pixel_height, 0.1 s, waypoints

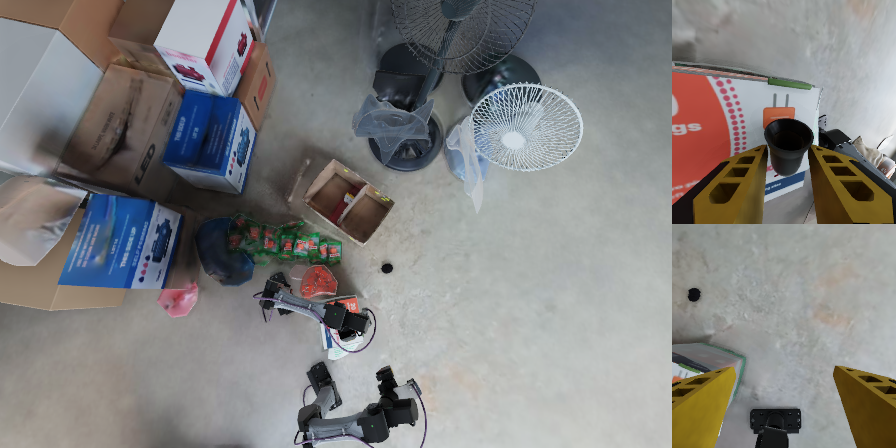R 220 1145 -320, 43 88 21, 45 0 -89, 93. L 49 1227 -147, 18 90 -39, 27 -43 -86, 35. Camera 1452, 0 97 23, 100 0 0

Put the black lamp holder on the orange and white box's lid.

R397384308 L347331227498501499465
